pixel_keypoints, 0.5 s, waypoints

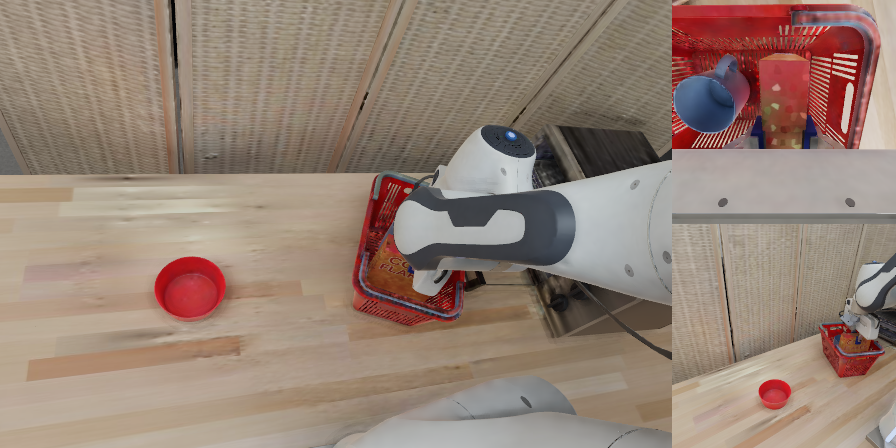R 140 60 796, -23 54 81, -22 78 -59, 29. Camera 806, 24 -54 -81

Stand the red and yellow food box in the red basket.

R605503516578542512575573516
